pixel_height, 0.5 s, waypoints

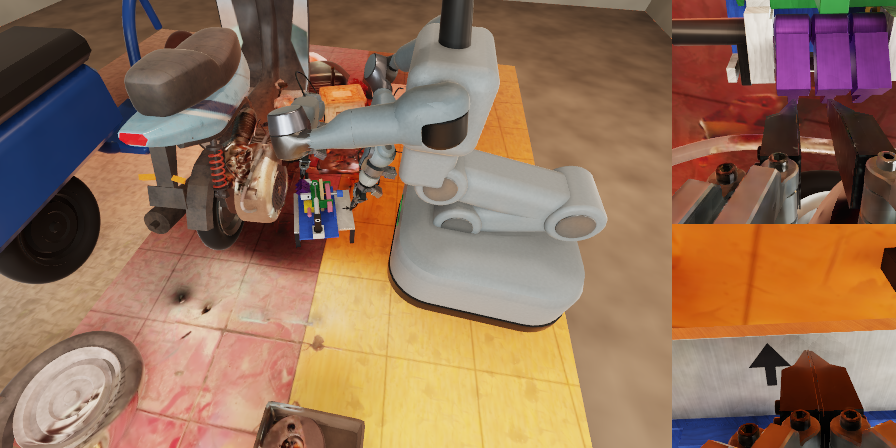R 62 1012 939, -34 94 -4, 10 0 -99, 0. L -136 895 1010, -18 98 -2, 10 -1 -100, 16. Camera 1126, 0 76 65, 100 0 0

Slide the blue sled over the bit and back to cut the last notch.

R351209115499500500500 L301178255519494501484
